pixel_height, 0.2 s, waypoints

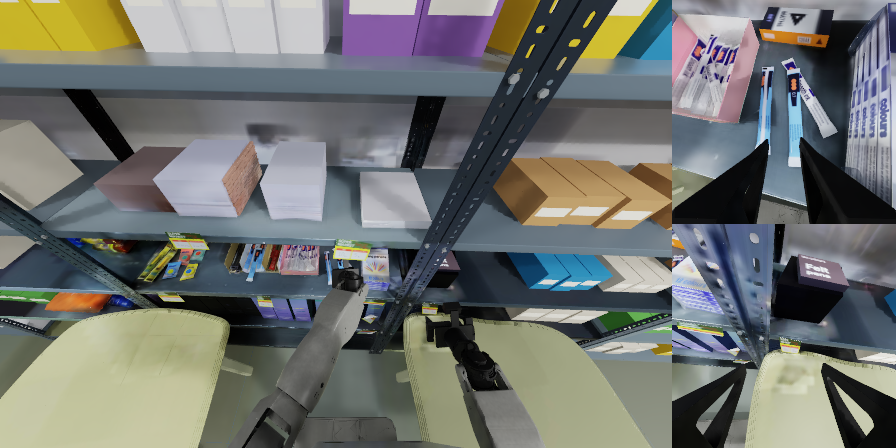R 355 728 257, 7 61 79, 99 -16 3, 89. L 27 780 454, -17 74 65, 98 9 15, 35. Base. Camera 842, 1 73 69, 100 -1 0

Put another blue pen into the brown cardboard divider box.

R441319114500500500501 L340275047498500500501 B500500500
